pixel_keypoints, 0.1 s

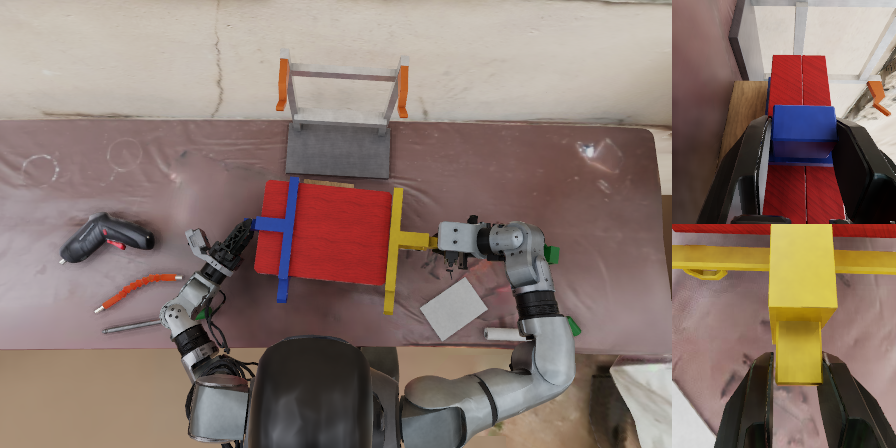R 202 39 772, -58 8 81, 10 -98 17, 20. L -175 2 790, 57 -81 16, 3 -17 -98, 32. Camera 860, 2 -17 -98

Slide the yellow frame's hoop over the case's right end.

R651524504597536506598521502 L378574500414500520416502480
